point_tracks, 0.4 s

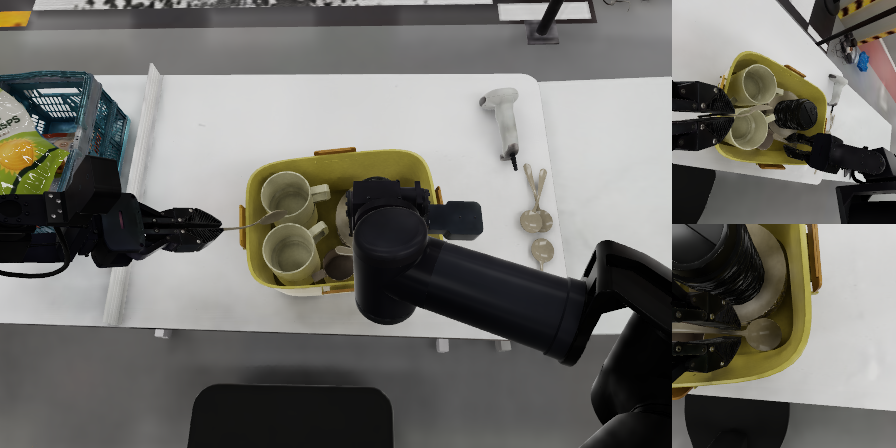R 83 58 769, 7 34 94, -1 94 -34, 8. L -186 9 643, 71 2 71, 32 88 -34, 4. Camera 845, -5 -35 -94
0: (385.5, 235.1, 0.656)
1: (382.8, 249.2, 0.773)
2: (383.1, 264.6, 0.764)
10: (125.1, 229.4, 0.558)
11: (212.0, 237.1, 0.639)
12: (208.5, 222.9, 0.647)

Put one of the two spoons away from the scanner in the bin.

0: (385.8, 240.3, 0.677)
1: (382.1, 249.8, 0.797)
2: (382.3, 271.4, 0.783)
10: (125.2, 229.4, 0.558)
11: (211.8, 236.0, 0.640)
12: (208.8, 224.0, 0.647)
